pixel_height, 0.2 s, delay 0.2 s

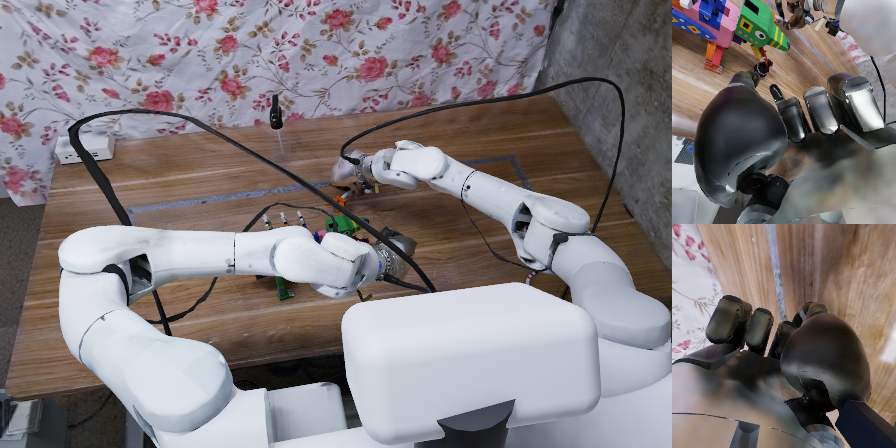R 38 1013 903, 15 96 23, 76 3 -65, 6, tips 5 -163 233, 5 -177 235, 9 -149 145, 31 -152 139, 49 -153 126. L 62 895 624, -39 61 69, 92 21 34, 20, tips -31 156 224, -30 186 222, -17 158 128, 3 162 122, 21 171 111. Camera 1060, 0 78 62, 100 0 0

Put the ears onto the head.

R351191070488503516494 L361237217493492481502t500500500r500500500
